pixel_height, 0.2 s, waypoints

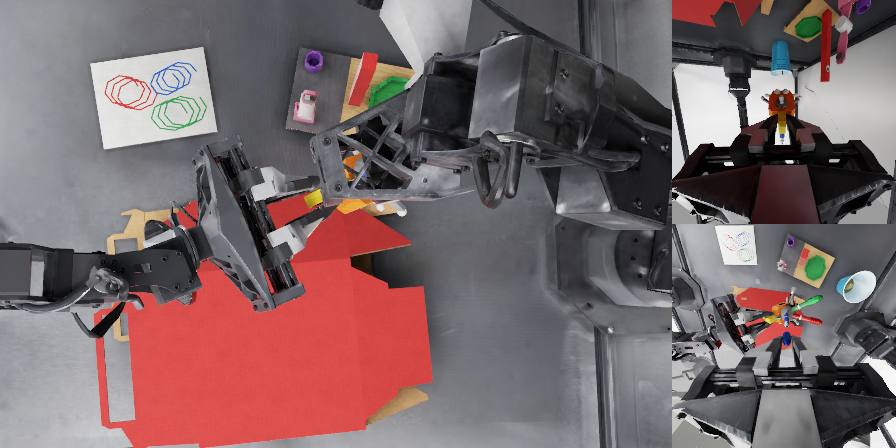R 83 502 75, -11 99 -2, 97 11 23, 14. L 31 606 63, 85 38 37, -39 -2 92, 12. Camera 867, 7 100 6, 100 -7 0

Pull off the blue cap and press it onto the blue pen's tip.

R400167369499500501486 L327198262500501500488
